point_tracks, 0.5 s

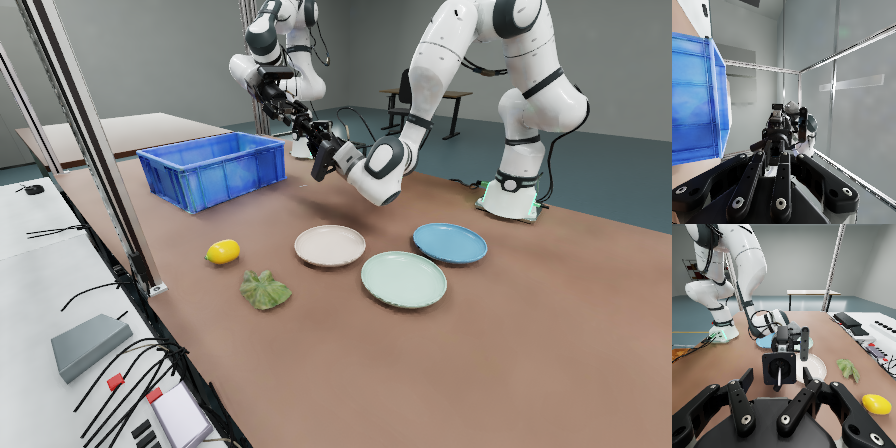R -113 -320 915, 66 68 -30, -66 34 -67, 83. L -93 -301 897, -68 -66 31, 32 -65 -69, 18. Camera 479, 0 -87 -49
0: (277.1, 101.3, 0.951)
1: (311.7, 120.7, 0.949)
2: (287.5, 124.2, 0.880)
10: (332.2, 149.3, 0.860)
11: (307.4, 121.3, 0.884)
12: (304.4, 132.1, 0.910)

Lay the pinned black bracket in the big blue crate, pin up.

0: (277.7, 100.9, 0.945)
1: (308.1, 120.2, 0.927)
2: (293.4, 122.1, 0.885)
10: (332.1, 149.3, 0.859)
11: (306.6, 123.8, 0.890)
12: (305.0, 129.6, 0.904)
